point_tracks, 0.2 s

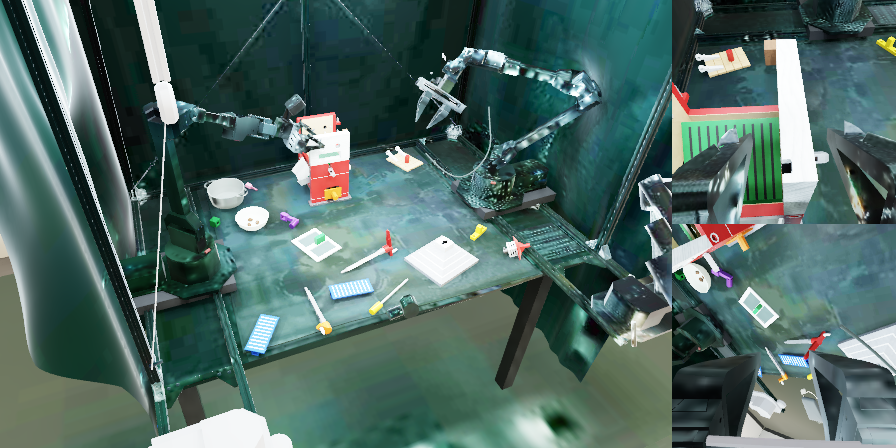R 251 -294 1413, -53 80 28, 85 51 16, 33. L -56 -242 1462, 87 13 48, 33 58 -75, 54. Camera 936, 0 -78 -62
0: (448.6, 84.5, 1.380)
1: (416.1, 116.3, 1.409)
2: (431.2, 126.3, 1.418)
10: (279.7, 133.6, 1.405)
11: (320.9, 148.0, 1.435)
12: (313.3, 136.8, 1.490)

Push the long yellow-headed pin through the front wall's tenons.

0: (448.6, 84.5, 1.380)
1: (416.1, 116.2, 1.409)
2: (431.2, 126.2, 1.418)
10: (277.5, 122.6, 1.378)
11: (320.4, 135.9, 1.402)
12: (312.9, 126.1, 1.461)
